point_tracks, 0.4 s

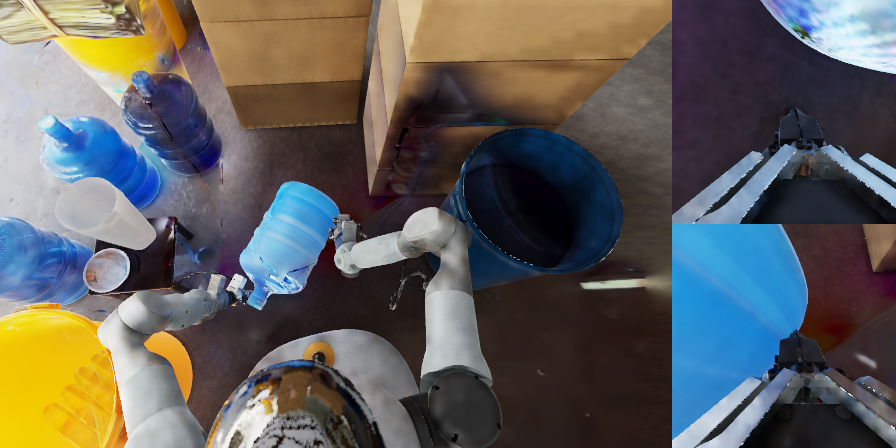R 3 -5 1288, -15 -37 92, 99 1 17, 0. L -319 274 1313, 43 7 90, 87 23 -43, 0. Camera 1352, 2 -34 -94
0: (341.8, 235.0, 1.178)
1: (334.3, 222.8, 1.286)
2: (339.3, 222.8, 1.290)
10: (235.7, 296.3, 1.204)
11: (258.6, 293.1, 1.308)
12: (254.8, 291.4, 1.317)

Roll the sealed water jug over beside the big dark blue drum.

0: (340.4, 234.0, 1.175)
1: (332.5, 221.6, 1.283)
2: (337.5, 221.6, 1.286)
10: (235.5, 295.9, 1.205)
11: (258.9, 293.2, 1.307)
12: (255.2, 291.6, 1.316)
